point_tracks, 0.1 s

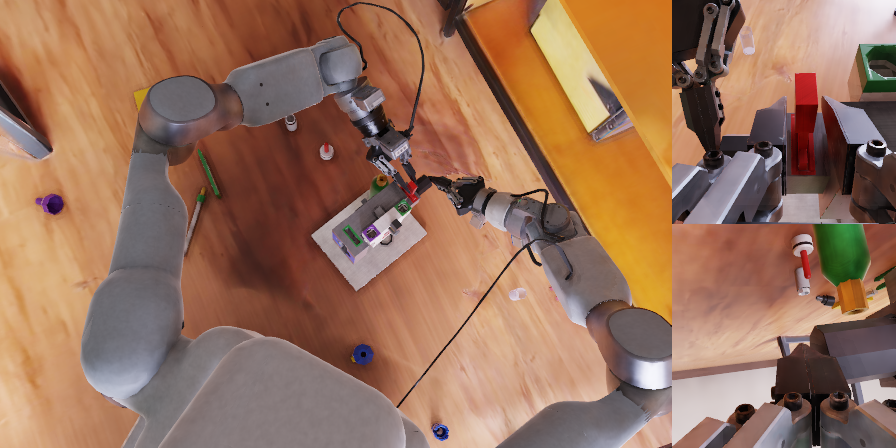R 209 -100 1256, -71 -40 59, -63 72 -27, 0. L 155 -78 1180, 53 74 41, -78 62 -12, 19. Camera 1427, 0 -21 -98
0: (477.3, 198.9, 1.186)
1: (433.6, 175.5, 1.259)
2: (428.3, 181.9, 1.254)
10: (382.4, 139.9, 1.131)
11: (404.0, 192.3, 1.177)
12: (418.3, 180.8, 1.182)

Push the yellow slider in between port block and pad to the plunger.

0: (478.0, 197.8, 1.185)
1: (434.4, 174.1, 1.258)
2: (429.0, 180.4, 1.252)
10: (382.4, 139.9, 1.130)
11: (404.1, 192.2, 1.177)
12: (418.2, 180.8, 1.182)
